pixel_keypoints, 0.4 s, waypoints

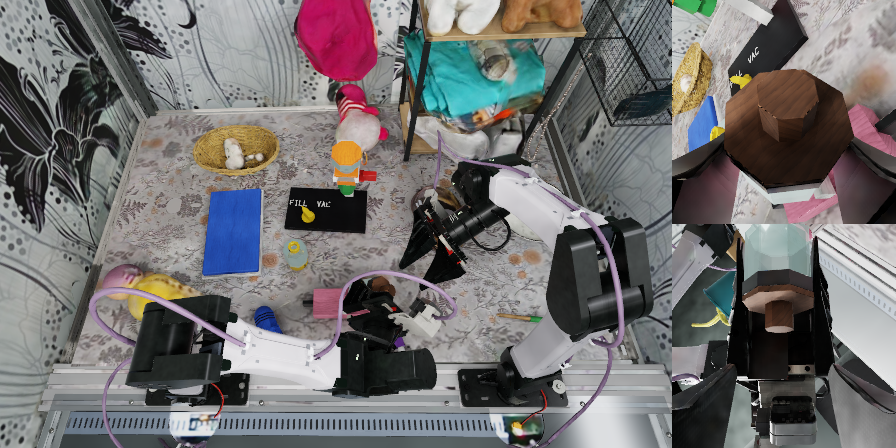R 144 87 729, -77 57 29, 63 62 46, 63. L 64 130 773, 20 -71 67, 63 62 48, 57. Camera 852, -3 -50 -86

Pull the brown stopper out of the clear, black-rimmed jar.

R607545514543584523562611508 L523685500538607488527593513
